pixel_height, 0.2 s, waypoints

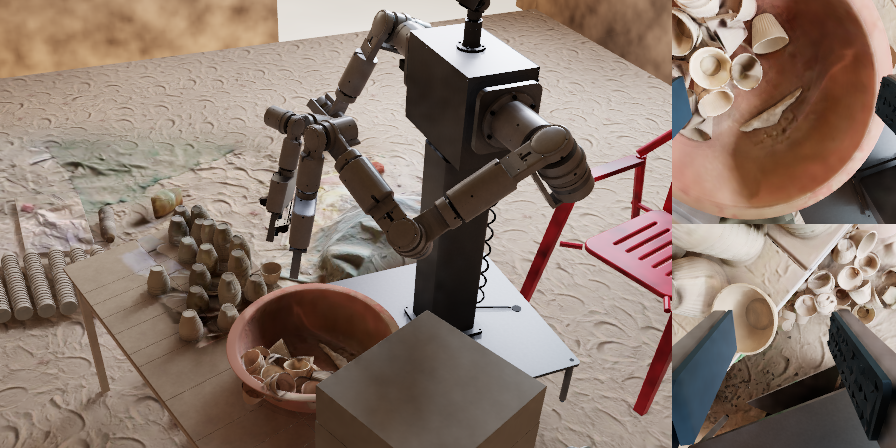R -177 1225 1739, -22 94 -24, 18 28 94, 43. L -90 1042 1376, -15 99 1, 4 0 100, 87. Camera 1346, 0 56 83, 100 0 0

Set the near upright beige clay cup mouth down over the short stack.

R274242103499499500497 L281266227499536516465
